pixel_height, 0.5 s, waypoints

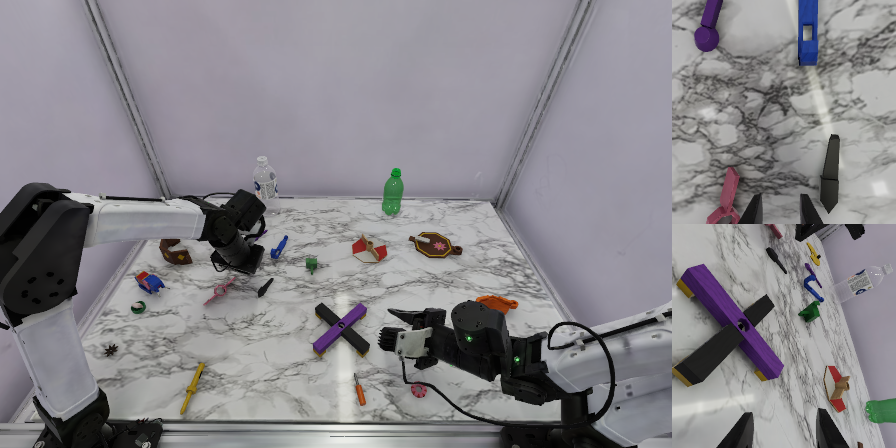R 120 557 364, -69 37 62, 16 -75 64, 33. L -210 588 539, 2 92 40, 96 9 -26, 24. Camera 659, 1 64 77, 100 -1 0

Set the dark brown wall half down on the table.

R393323102500500500501 L228241100504484495499
